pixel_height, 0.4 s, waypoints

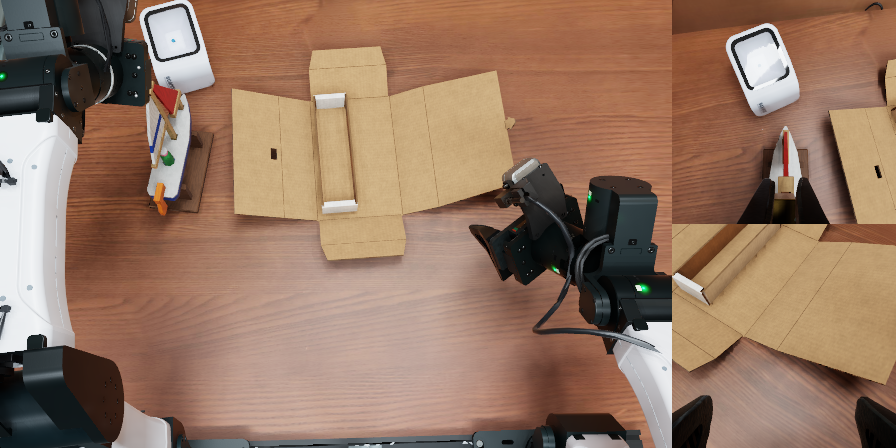R 206 748 266, -44 67 59, 80 0 60, 69. L -242 632 417, 8 77 64, 99 0 -12, 11. Camera 901, 0 95 32, 100 0 0

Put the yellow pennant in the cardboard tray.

R499217153500500500499 L208064258497498500495
